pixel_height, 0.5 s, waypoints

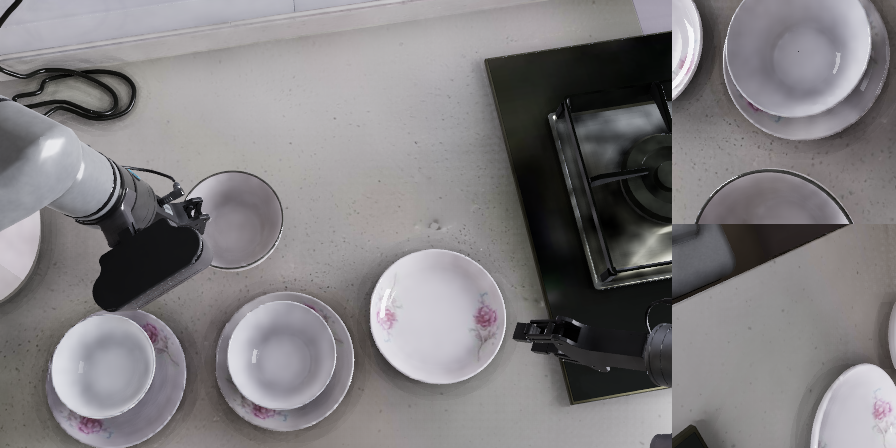R 206 851 153, -62 75 23, -70 -66 26, 26. L -157 843 259, 22 97 9, -88 24 -40, 3. Camera 938, 0 95 31, 100 0 0

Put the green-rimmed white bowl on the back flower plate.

R536340085500500500499 L367287098500554500497
